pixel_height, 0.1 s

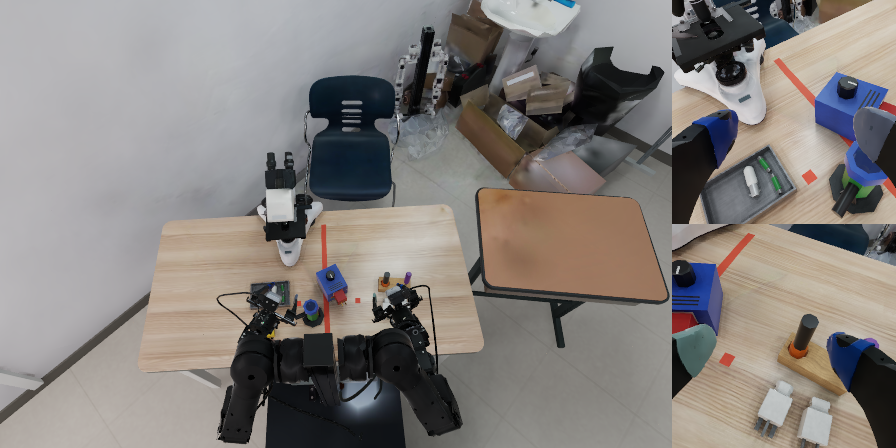R 139 1184 444, -31 41 86, 91 -12 39, 75. L -182 1149 435, 38 26 89, 89 15 -43, 75. Camera 1380, -2 86 50, 100 2 0

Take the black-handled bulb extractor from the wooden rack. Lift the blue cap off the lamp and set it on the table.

R386288193491507500475 L291296207493497498499
